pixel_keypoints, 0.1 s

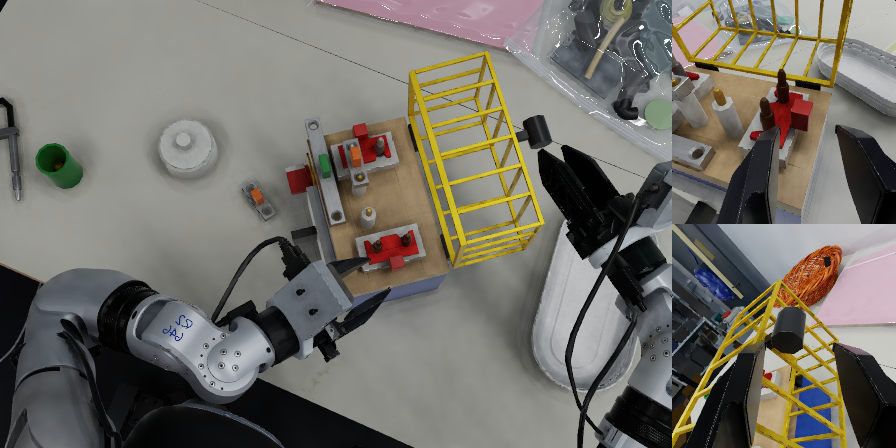R 207 -61 759, -49 -82 30, 69 -15 71, 39. L 34 55 800, 79 -41 45, 55 81 -21, 32. Camera 940, 0 -26 -97

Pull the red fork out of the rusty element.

R798563500704407498738398502 L434672502550621501519551502
